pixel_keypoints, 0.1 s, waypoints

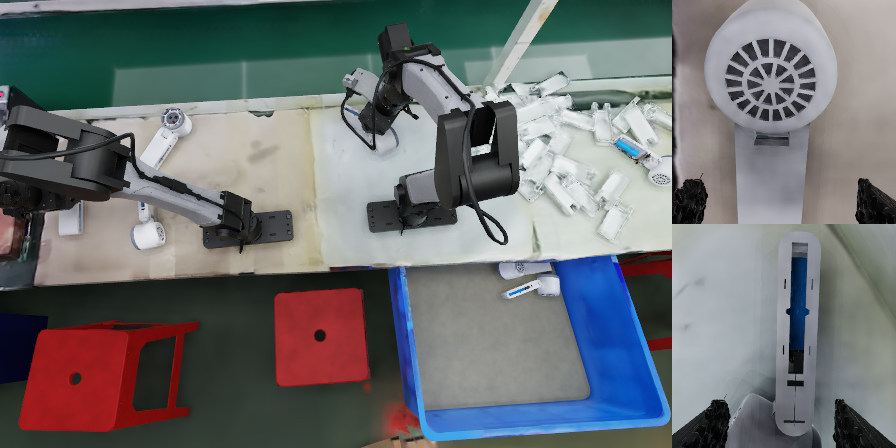R 85 -238 891, -25 13 96, 53 -81 25, 52. L -599 -53 841, -2 2 100, 99 -14 2, 73. Camera 859, 0 -28 -96

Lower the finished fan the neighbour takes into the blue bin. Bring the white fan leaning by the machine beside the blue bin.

R552313528524364525541327525 L189459533253463528208471528
